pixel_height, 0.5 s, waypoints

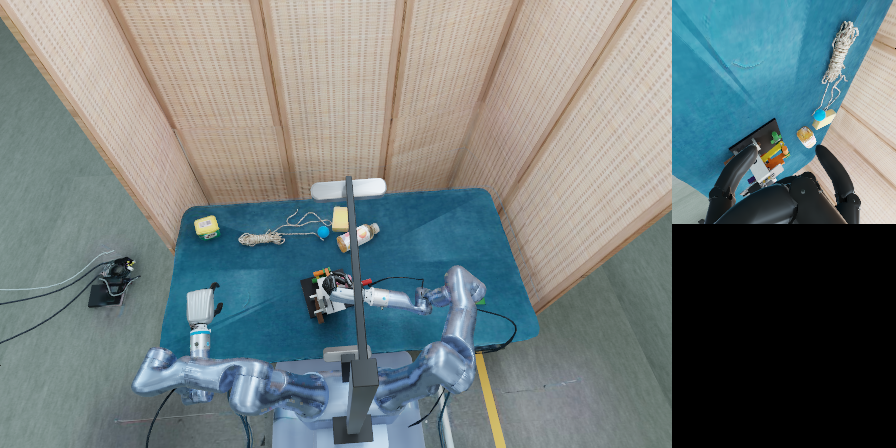R -27 1162 554, -37 43 82, -91 -2 -41, 3, tips -26 101 102, -48 106 127, -52 87 95, -55 85 65, -70 83 53. L -403 1200 491, 46 69 56, -12 -57 81, 51, tips 25 94 124, 45 132 141, 38 76 82, 48 74 63, 62 70 51. Camera 1406, -1 84 54, 100 1 0

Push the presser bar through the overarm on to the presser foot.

R332274239500500500499 L219296206500500500501t500500500i500500500l500500500
